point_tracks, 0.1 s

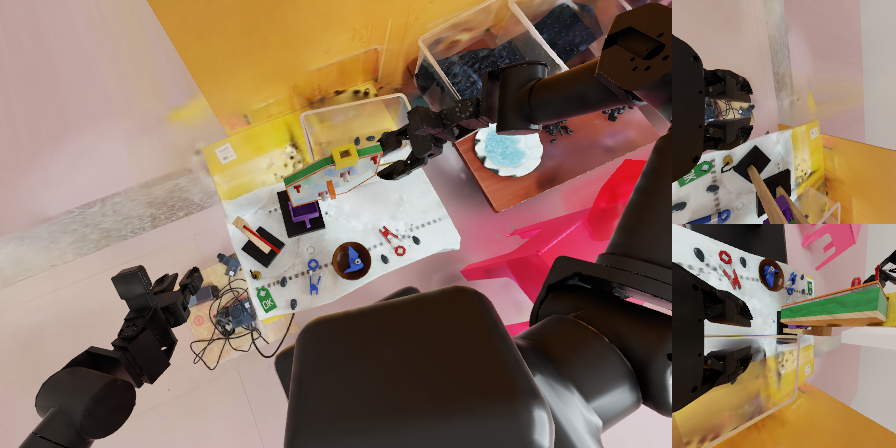R 108 -152 823, -70 30 65, -25 -95 17, 36. L -364 121 763, -17 -39 91, 97 -24 7, 27. Camera 900, 1 -27 -96
0: (419.1, 143.0, 0.745)
1: (381.4, 175.0, 0.818)
2: (375.4, 154.7, 0.828)
10: (166.6, 306.5, 0.654)
11: (192.4, 272.4, 0.764)
12: (172.4, 277.5, 0.761)

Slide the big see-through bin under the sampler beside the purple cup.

0: (415.1, 145.6, 0.753)
1: (377.9, 176.6, 0.826)
2: (372.3, 157.0, 0.835)
10: (166.6, 306.5, 0.654)
11: (192.6, 272.4, 0.764)
12: (172.1, 277.6, 0.761)
